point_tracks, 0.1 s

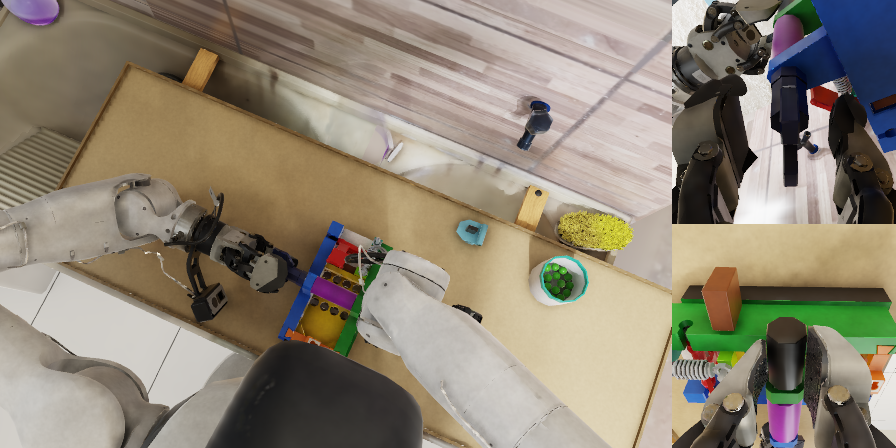R 68 137 916, -1 20 98, -40 90 -19, 22. L -78 72 940, 91 41 -9, 21 -26 94, 47. Camera 1060, 0 -21 -98
0: (388.7, 310.1, 0.799)
1: (386.6, 302.5, 0.920)
2: (376.0, 328.5, 0.912)
10: (215.9, 238.7, 0.951)
11: (291.3, 263.6, 0.971)
12: (278.7, 278.1, 0.908)

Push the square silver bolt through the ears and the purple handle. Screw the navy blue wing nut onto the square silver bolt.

0: (388.7, 310.1, 0.799)
1: (386.0, 303.9, 0.920)
2: (376.5, 327.0, 0.913)
10: (216.2, 238.8, 0.950)
11: (294.9, 259.9, 0.989)
12: (275.0, 282.9, 0.890)
